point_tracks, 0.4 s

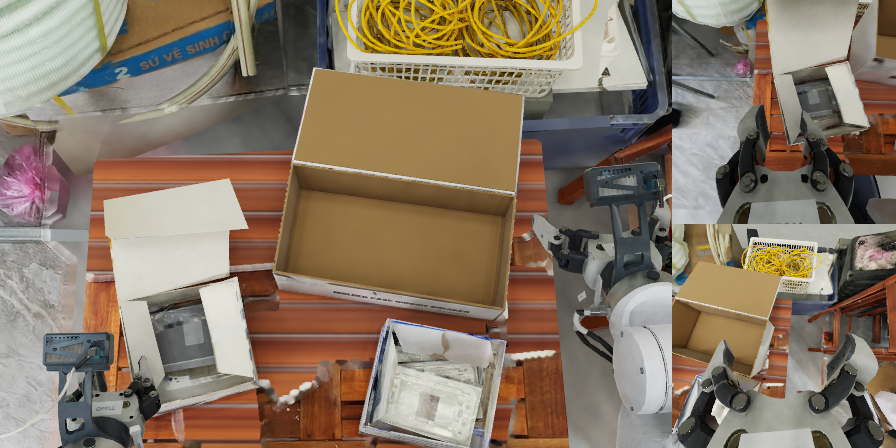R 288 -13 944, -8 -58 81, 100 -8 4, 126. L -249 164 977, -4 -53 85, 100 -5 2, 44. Camera 1111, 0 -32 -95
0: (629.5, 280.4, 0.847)
1: (527.1, 217.7, 0.941)
2: (654.6, 207.4, 0.947)
10: (103.0, 441.6, 0.875)
11: (150.5, 363.2, 0.977)
12: (95.6, 366.1, 0.976)

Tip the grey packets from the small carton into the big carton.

10: (110.3, 440.7, 0.906)
11: (154.8, 364.7, 1.009)
12: (102.7, 367.6, 1.007)
